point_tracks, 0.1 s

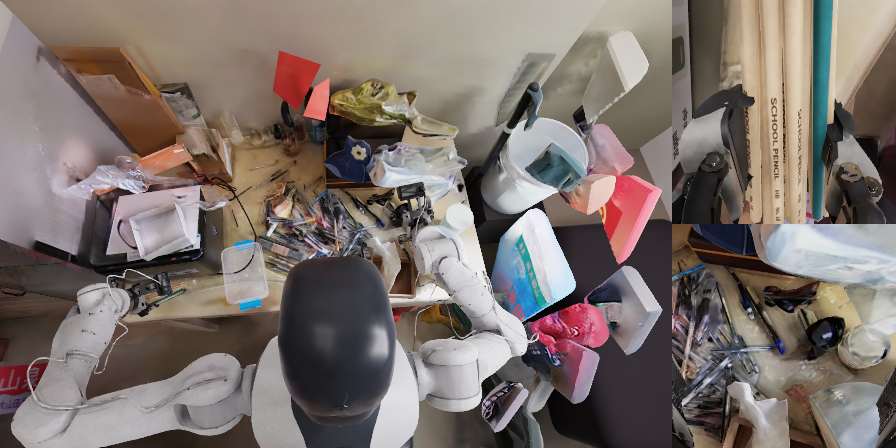R 203 -60 1042, -18 -57 80, 98 -20 8, 120. L -605 246 1152, 7 14 99, 39 91 -15, 37. Camera 1265, -1 -35 -94
0: (419.1, 227.3, 0.946)
1: (381.3, 208.6, 1.037)
2: (426.5, 199.4, 1.048)
10: (128.6, 301.8, 1.034)
11: (155.0, 306.9, 1.148)
12: (149.7, 290.6, 1.157)

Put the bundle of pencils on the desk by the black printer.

10: (131.5, 303.1, 1.054)
11: (155.5, 302.9, 1.171)
12: (153.6, 297.3, 1.174)
